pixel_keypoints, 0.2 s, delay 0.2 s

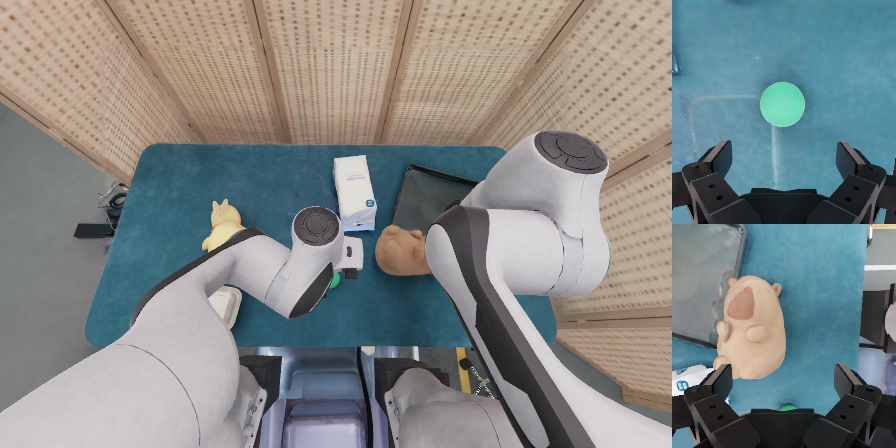R 236 54 581, -1 40 92, -4 92 -40, 85. L -35 123 716, -2 37 93, -1 93 -37, 85. Camera 857, 1 -37 -93

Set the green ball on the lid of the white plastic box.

L490558535490602531491545529
